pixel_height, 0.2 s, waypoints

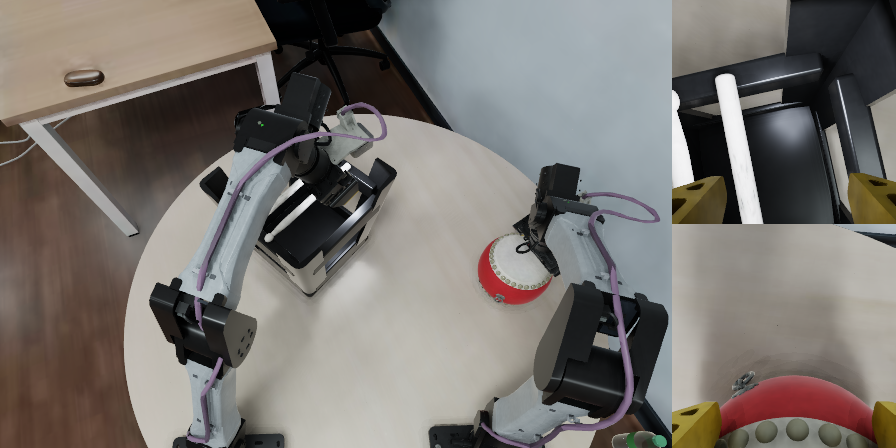R 400 786 395, 38 89 24, 48 3 -88, 68. L -17 626 452, 36 87 34, 61 5 -79, 55. Camera 889, -2 87 50, 100 2 0

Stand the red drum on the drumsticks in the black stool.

R523262096495501504499 L395201284526536499528
